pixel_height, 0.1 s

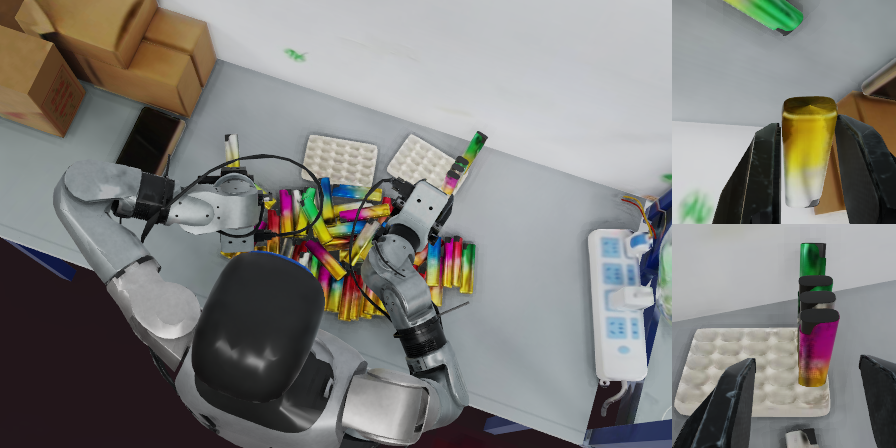R 153 1166 394, 49 39 78, 84 5 -55, 42. L -152 1157 412, -14 84 53, -99 -11 -8, 19. Camera 1261, 0 96 28, 100 0 0

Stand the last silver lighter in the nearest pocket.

R421175132501495525499 L272156129537541520481
